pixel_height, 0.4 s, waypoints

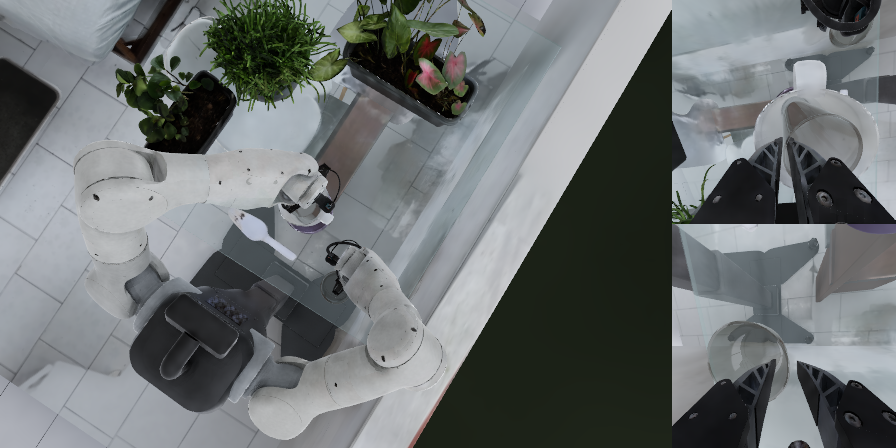R 32 1147 -88, -11 98 -15, 57 19 80, 25. L -69 959 154, 3 100 4, -66 5 -75, 4. Camera 1191, 0 100 7, 100 0 0

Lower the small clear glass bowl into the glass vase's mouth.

R347276044500500500501 L311195197499500501496
